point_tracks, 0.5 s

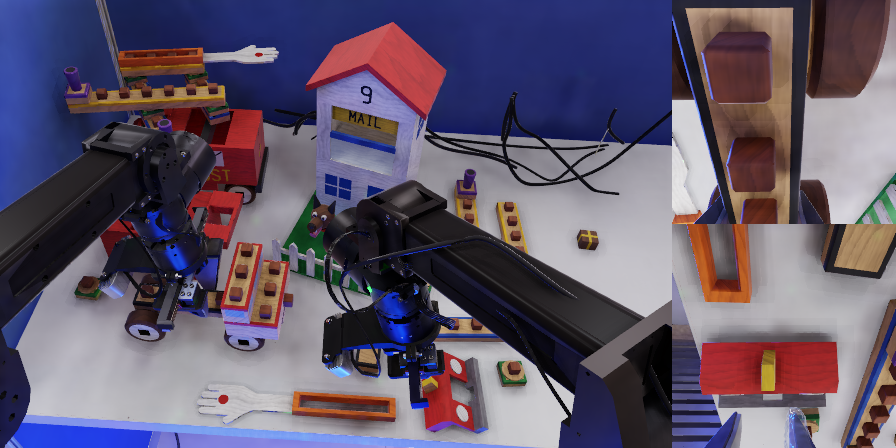R 102 164 694, 25 66 71, 2 -74 68, 22. L -165 95 745, 13 65 75, 11 -76 65, 31. Camera 701, 3 -68 -73
0: (406.0, 305.7, 0.609)
1: (424.3, 379.0, 0.680)
2: (421.5, 347.2, 0.708)
10: (173.8, 238.9, 0.656)
11: (210.5, 282.5, 0.762)
12: (200.3, 316.5, 0.729)

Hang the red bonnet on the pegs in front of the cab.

0: (405.9, 305.6, 0.609)
1: (424.2, 378.6, 0.680)
2: (421.5, 347.6, 0.708)
10: (171.2, 243.0, 0.655)
11: (202.8, 299.0, 0.749)
12: (198.8, 312.1, 0.736)
